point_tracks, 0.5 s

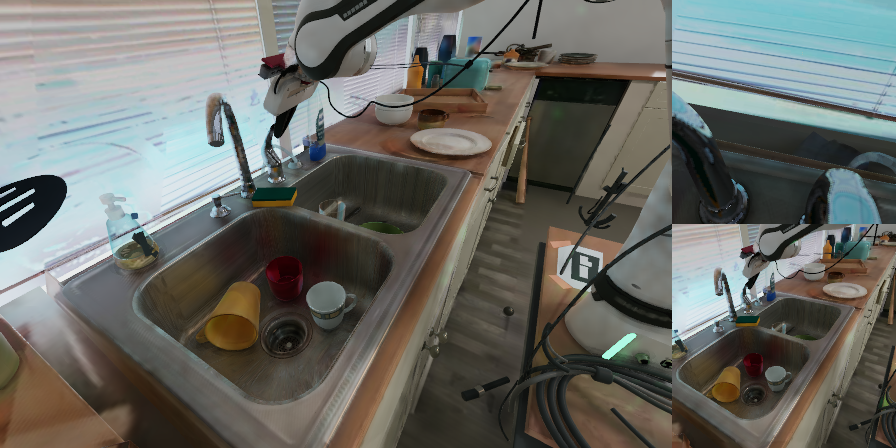R -150 -239 756, -44 62 65, 33 -56 76, 5. Camera 381, -4 -82 -58
0: (294.0, 89.1, 0.678)
1: (275.7, 133.4, 0.747)
2: (280.4, 130.4, 0.766)

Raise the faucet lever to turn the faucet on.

0: (313.0, 92.1, 0.659)
1: (287.4, 141.0, 0.706)
2: (301.6, 130.6, 0.768)
